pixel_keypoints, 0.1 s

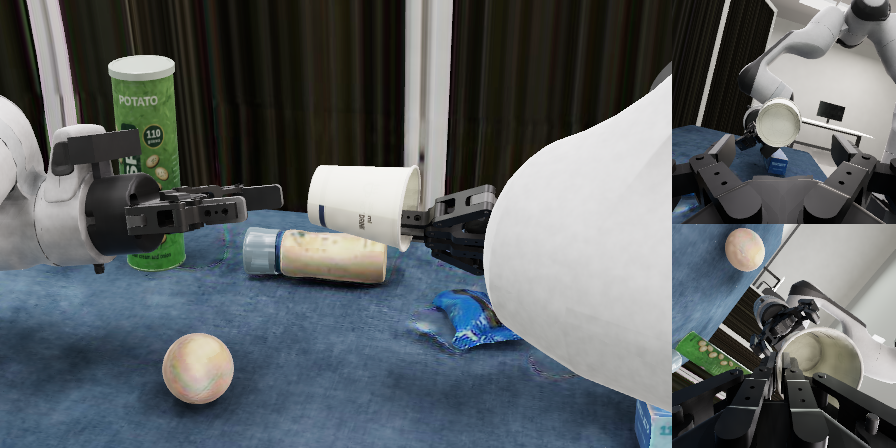R 62 1 966, -99 -9 11, -6 -49 -87, 5. L -70 -19 968, 95 -8 -30, -29 14 -95, 85. Camera 550, 0 -91 -41

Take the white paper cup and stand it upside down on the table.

R698529500565509496565493500 L311495502409481501449460501
